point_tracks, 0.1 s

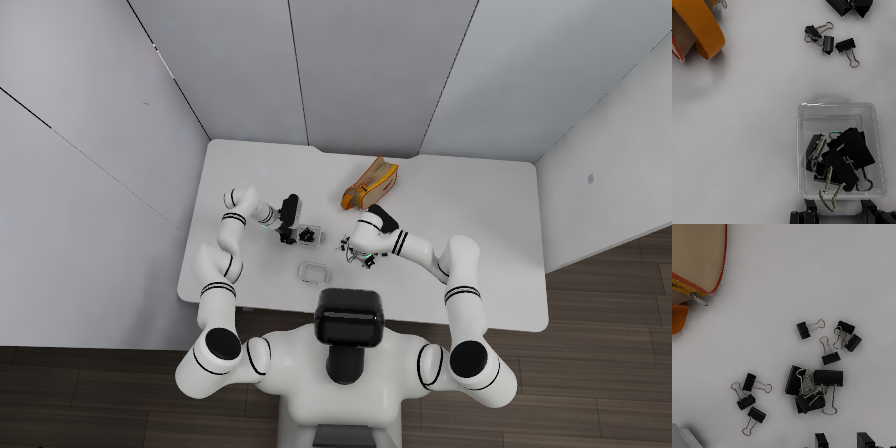R 76 113 1219, 1 31 95, 70 68 -23, 29. L -140 35 1317, 34 32 89, -12 95 -29, 39. Camera 1276, 0 -32 -95
0: (362.7, 250.5, 1.106)
1: (355.0, 254.7, 1.225)
2: (366.1, 265.6, 1.214)
10: (277.5, 223.0, 1.210)
11: (293.0, 242.8, 1.308)
12: (295.6, 226.0, 1.325)

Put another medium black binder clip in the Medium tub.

0: (365.0, 250.4, 1.132)
1: (357.5, 254.3, 1.251)
2: (367.8, 265.5, 1.240)
10: (277.6, 223.0, 1.210)
11: (293.9, 237.1, 1.314)
12: (294.8, 231.4, 1.319)
